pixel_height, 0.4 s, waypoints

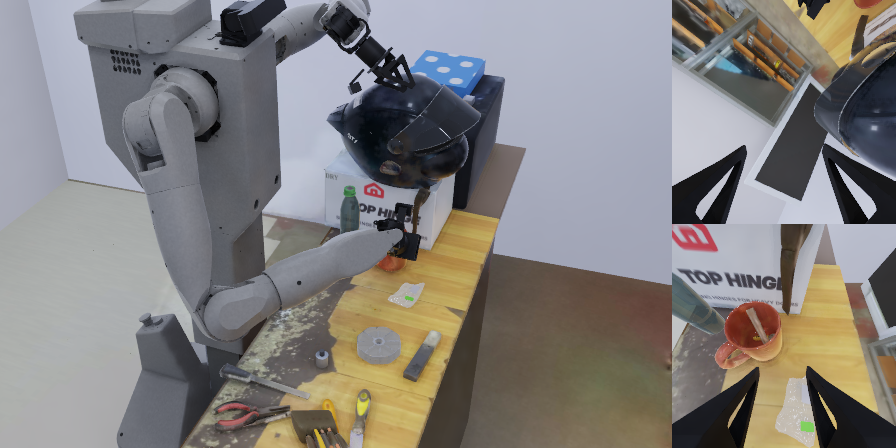R 173 1195 1633, 23 68 69, 95 0 -31, 57. L 168 773 1718, 74 62 -26, -11 49 87, 89. Camera 1308, 0 56 83, 100 0 0

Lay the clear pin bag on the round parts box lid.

R407267085479516509519 L406085536500500500499
